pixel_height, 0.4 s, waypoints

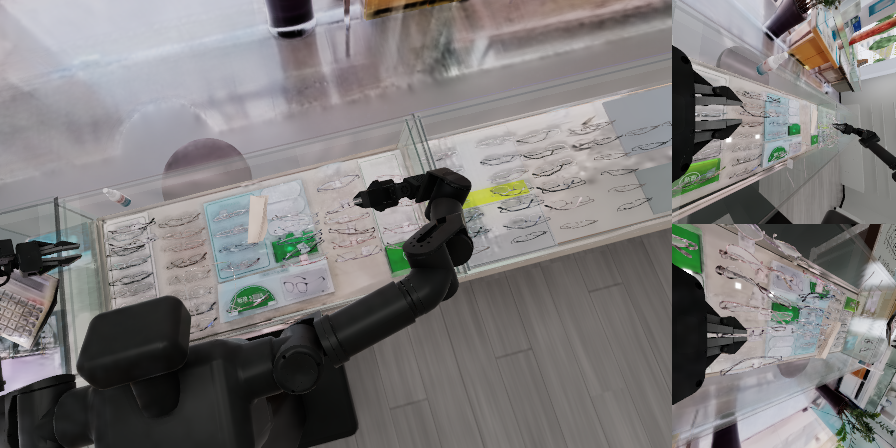R 63 1117 352, -65 75 7, -24 -30 93, 5. L -722 1055 186, 73 61 30, 34 6 -94, 21. Camera 1155, -1 97 24, 100 1 0

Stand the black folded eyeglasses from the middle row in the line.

R361195085500500500495 L038269149487469510528
